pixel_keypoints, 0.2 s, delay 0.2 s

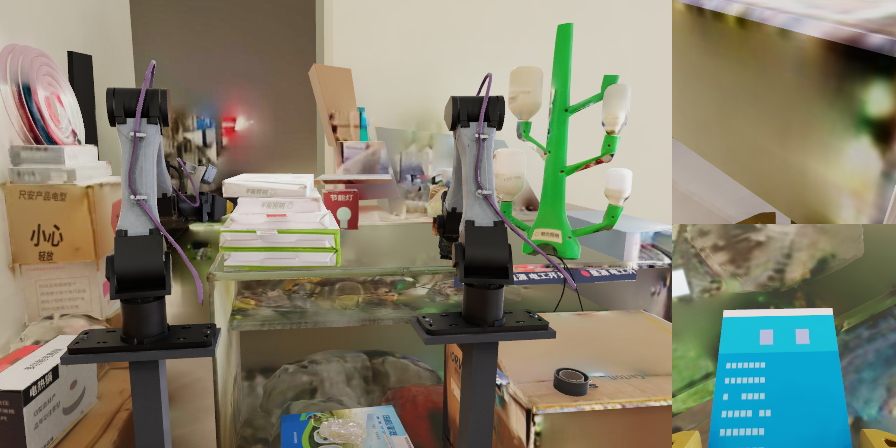R 329 78 1251, 36 34 87, 91 7 -40, 45. L -260 -43 1173, 77 -3 63, 63 10 -77, 0. Camera 315, 0 -98 -18

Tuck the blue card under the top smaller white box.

R621519496616542494638544497 L344474500
